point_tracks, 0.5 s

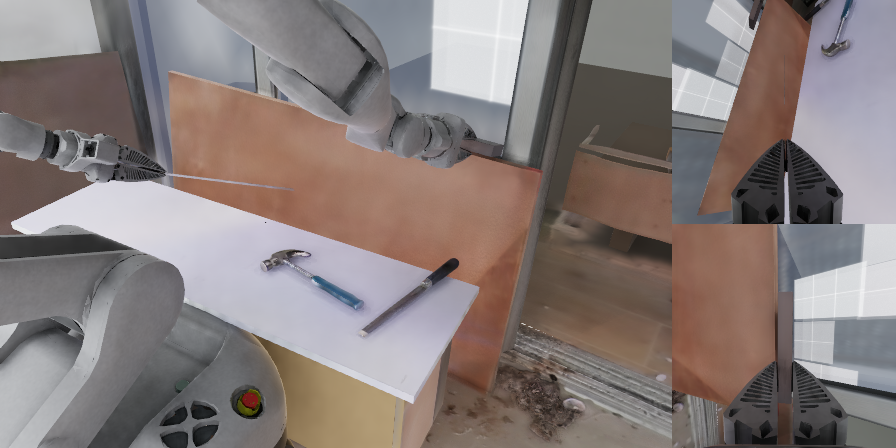R 278 -168 1175, 57 -5 82, 24 -94 -23, 25. L -411 -119 1288, 64 15 75, -12 99 -9, 2. Camera 747, 0 -85 -52
0: (444.6, 140.6, 1.076)
1: (464.5, 154.9, 1.180)
2: (470.8, 134.1, 1.169)
10: (109.7, 160.3, 1.198)
11: (158.1, 177.2, 1.287)
12: (159.5, 167.9, 1.289)

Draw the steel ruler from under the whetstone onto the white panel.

0: (445.6, 139.1, 1.091)
1: (468.8, 153.9, 1.190)
2: (474.5, 134.7, 1.181)
10: (64.9, 186.4, 1.211)
11: (114.1, 204.5, 1.301)
12: (115.5, 196.3, 1.305)
